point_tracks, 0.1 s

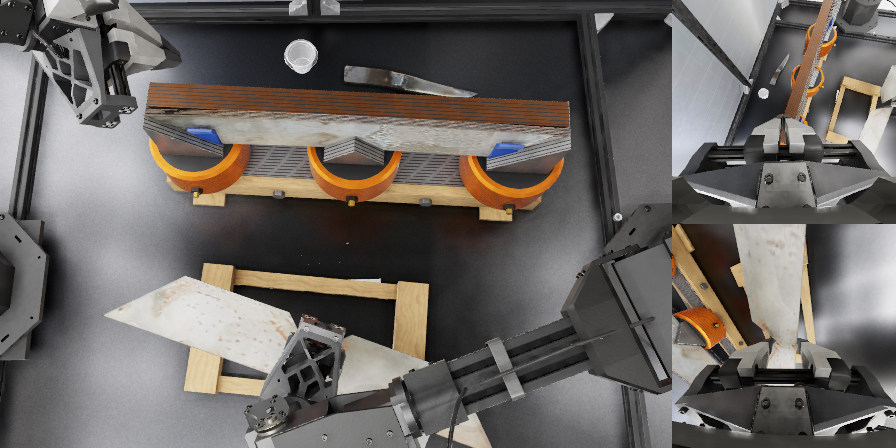R -33 164 672, 2 -6 100, -33 94 6, 44. L -169 -170 609, 62 -4 78, 28 94 -18, 0. Camera 805, -1 -26 -97
0: (297.3, 409.3, 0.552)
1: (315.8, 343.7, 0.670)
2: (297.3, 396.4, 0.674)
10: (52.7, 31.9, 0.515)
11: (172.3, 65.5, 0.607)
12: (167.7, 47.9, 0.610)

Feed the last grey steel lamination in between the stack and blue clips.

0: (306.0, 423.3, 0.506)
1: (317.3, 349.2, 0.623)
2: (294.0, 390.1, 0.627)
10: (52.8, 31.8, 0.515)
11: (172.3, 65.6, 0.607)
12: (167.8, 48.0, 0.611)
